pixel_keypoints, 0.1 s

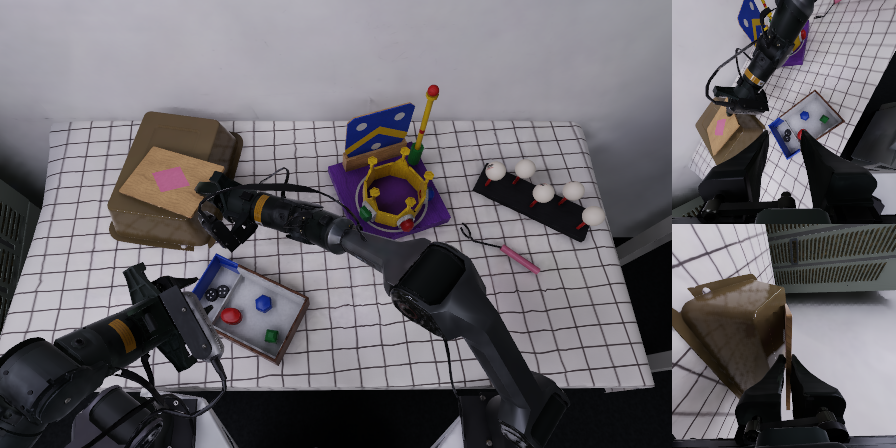R -246 -62 805, -88 -28 39, -22 -50 -84, 5. L -195 103 605, 34 -19 92, 48 88 0, 38. Camera 850, 1 -41 -91

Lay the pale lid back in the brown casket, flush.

R419473490369451485365442491 L295664500371637500352583500
